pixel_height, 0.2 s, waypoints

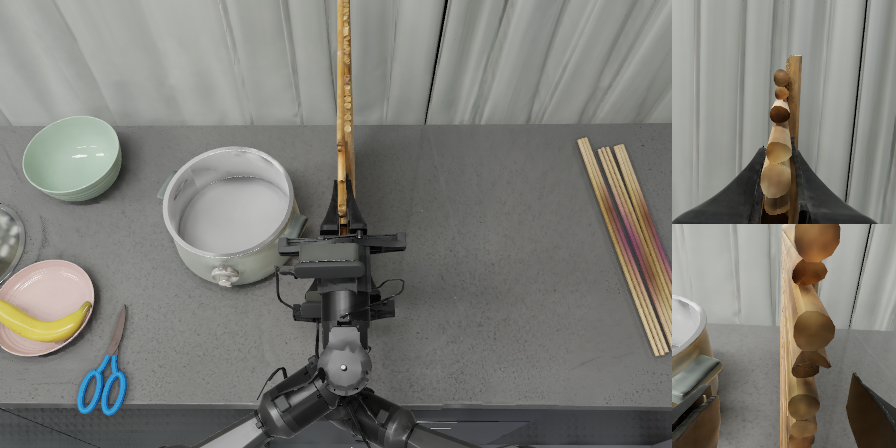R -9 824 378, 1 16 99, 100 -5 0, 65. L -7 600 386, -2 -22 98, 100 0 2, 9. Camera 1011, -2 87 49, 100 3 0

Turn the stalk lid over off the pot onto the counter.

R343264217507496503501 L340190411500499501491
